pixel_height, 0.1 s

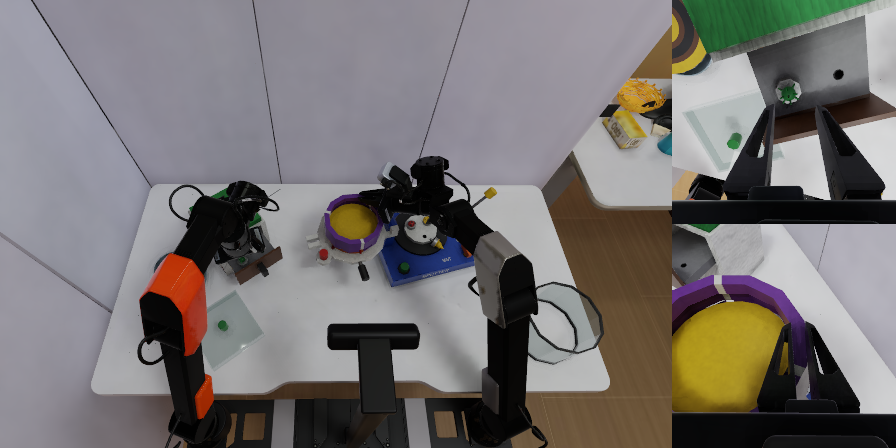R 79 748 546, -84 40 38, 40 -2 91, 11. L -202 790 410, -9 97 23, 93 0 37, 33. Camera 943, 2 85 53, 100 -2 0

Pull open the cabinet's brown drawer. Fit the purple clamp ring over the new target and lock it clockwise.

R363200183498501498489 L242254153500500500501
